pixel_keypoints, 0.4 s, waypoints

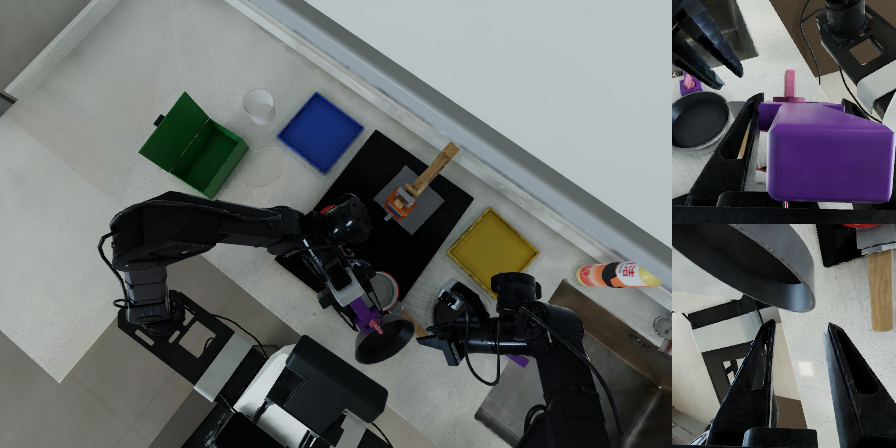R 176 210 692, -63 22 75, 67 -35 66, 29. L 54 164 641, 53 84 12, -84 54 -5, 43. Camera 900, 0 -17 -99

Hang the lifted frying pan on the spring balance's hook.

R639663545578668546587652532 L494555500526644501536634498
